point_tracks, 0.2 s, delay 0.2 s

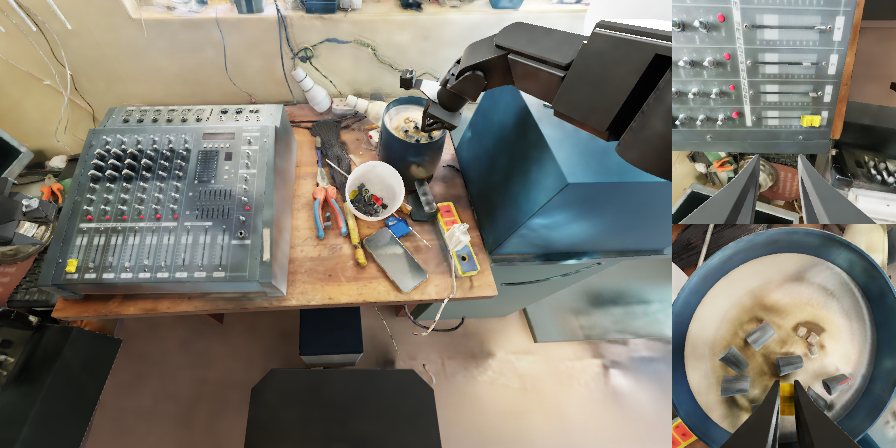R 200 -215 659, -21 27 94, 36 -87 33, 11. L -479 13 479, 1 32 95, 2 95 -32, 30. Base. Camera 611, 0 -50 -87
0: (459.2, 88.7, 0.547)
1: (424.9, 131.9, 0.654)
2: (428.5, 121.2, 0.664)
10: (-56.5, 203.3, 0.365)
11: (32.7, 247.1, 0.471)
12: (42.1, 217.3, 0.487)
base: (0.000, 0.000, 0.000)

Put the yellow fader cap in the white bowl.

0: (461.5, 80.8, 0.537)
1: (428.0, 125.4, 0.646)
2: (430.8, 116.8, 0.654)
10: (-56.6, 203.4, 0.365)
11: (32.5, 247.5, 0.471)
12: (42.1, 216.9, 0.487)
